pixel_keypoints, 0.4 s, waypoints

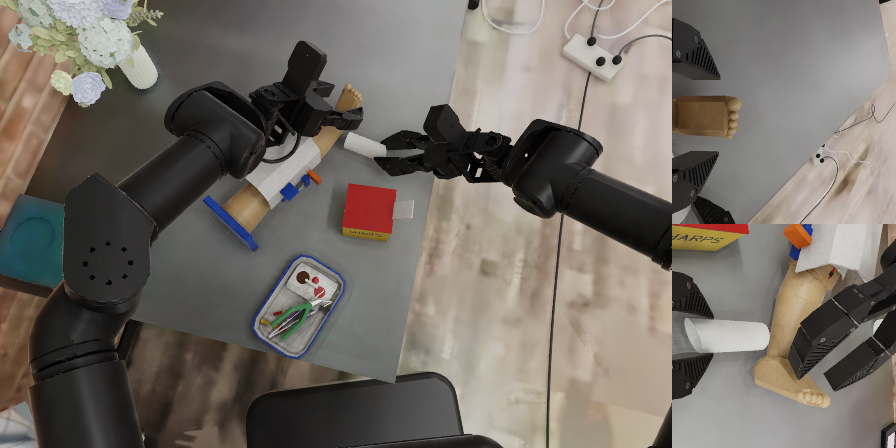R 100 -143 950, -69 -10 72, 39 -88 25, 33. L 15 -238 914, 48 -30 82, 74 65 -20, 69. Camera 901, 0 -29 -96

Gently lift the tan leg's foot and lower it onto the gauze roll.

R598394500547401504550389496 L481326521530339519495297519
